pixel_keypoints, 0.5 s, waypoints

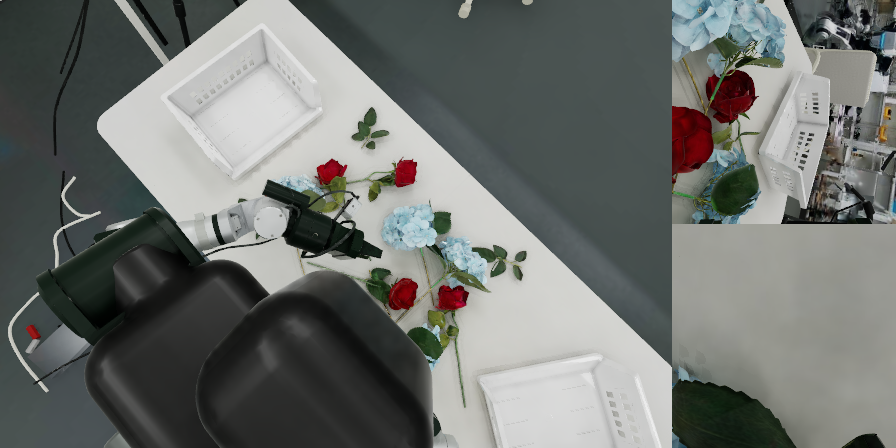R 151 440 896, -1 16 99, -74 66 -11, 60. L 74 68 837, 89 35 29, 35 -12 -93, 51. Camera 1056, 0 -18 -98

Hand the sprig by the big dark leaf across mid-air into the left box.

R576788463569747466559767471 L482522499535555499523552493
